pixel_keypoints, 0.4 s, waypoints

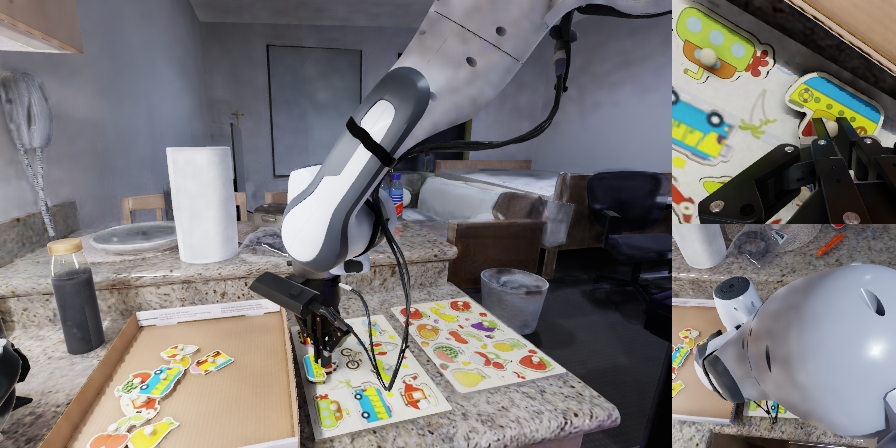R -24 243 598, 3 97 25, -71 -15 68, 12. Camera 413, 0 -97 -25

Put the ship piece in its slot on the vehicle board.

R485611501491703511483696497
